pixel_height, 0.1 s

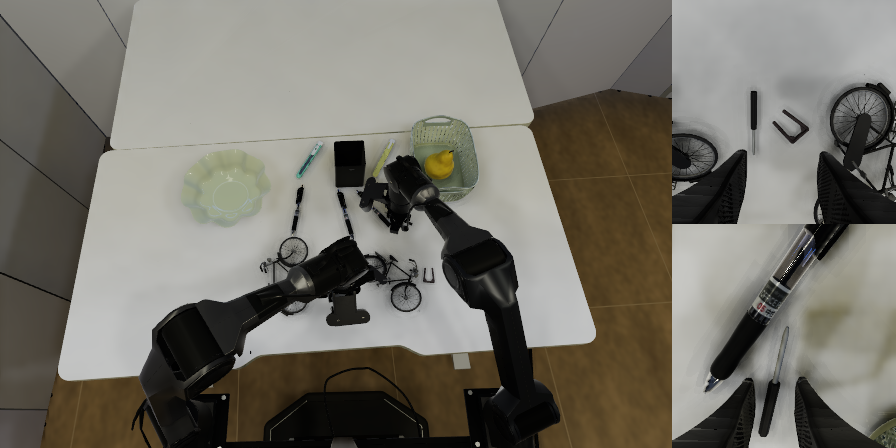R 150 946 452, 9 100 3, 29 -5 96, 21. L -12 846 240, -10 99 9, -99 -9 -13, 39. Camera 960, -1 91 42, 100 1 0

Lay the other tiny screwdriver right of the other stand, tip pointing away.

R399218010499500500499 L336287119502499498501
